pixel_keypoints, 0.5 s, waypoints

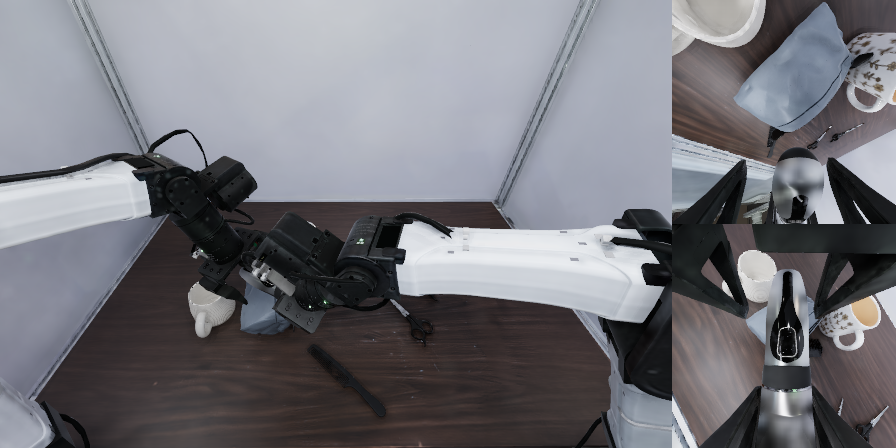R -67 129 501, -38 33 86, 47 -73 49, 44. L -149 105 537, 34 68 65, 48 -72 50, 77. Camera 578, 0 -78 -63

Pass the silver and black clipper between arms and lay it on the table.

R485596502459619523465604480 L382522500424577466417591537
